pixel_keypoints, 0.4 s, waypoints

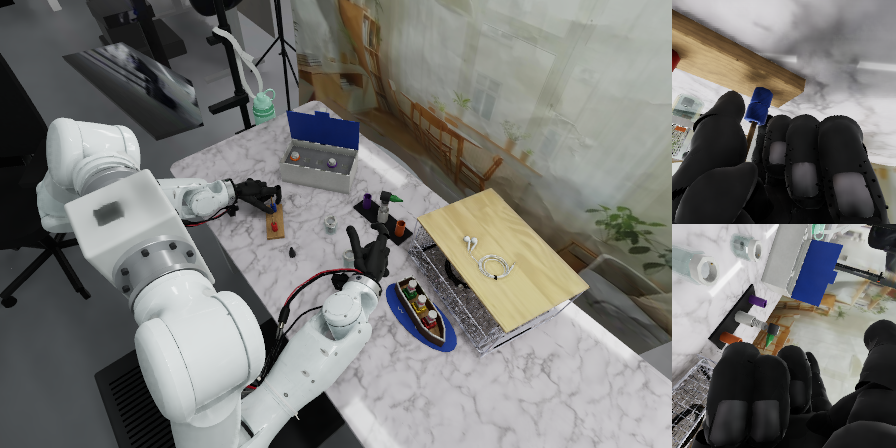R 59 24 901, -38 -84 38, -80 10 -59, 57, tips -15 -110 196, 7 -171 202, 11 -119 114, 15 -111 103, 21 -115 96. L -205 -57 1201, 59 67 45, 41 -73 55, 27, tips -28 137 200, -21 163 200, -11 118 119, -7 114 105, 2 117 92. Camera 964, 0 -60 -80

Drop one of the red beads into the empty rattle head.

R544579500536512502511517497t500500500i500500500r500500500 L413431492442462494434480489i499501500l500500500
